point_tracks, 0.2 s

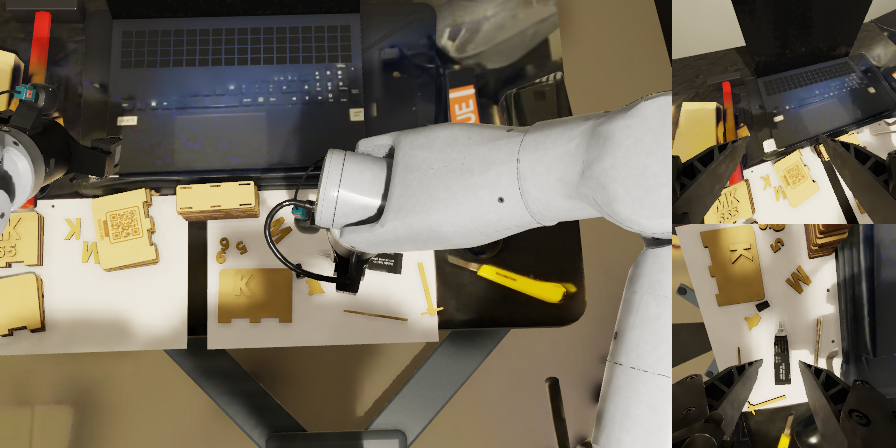R 22 31 1053, -3 23 97, 17 -96 23, 40. L -291 -101 963, 16 -30 94, 96 25 -9, 83. Camera 1092, 0 -25 -97
0: (358.9, 227.6, 0.936)
1: (349.2, 271.8, 1.046)
2: (357.2, 225.8, 1.060)
10: (30.3, 160.5, 0.851)
11: (125.1, 147.2, 0.959)
12: (41.7, 125.7, 0.968)

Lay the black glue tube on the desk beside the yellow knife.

0: (353.2, 229.3, 0.941)
1: (346.3, 274.0, 1.051)
2: (353.2, 228.2, 1.065)
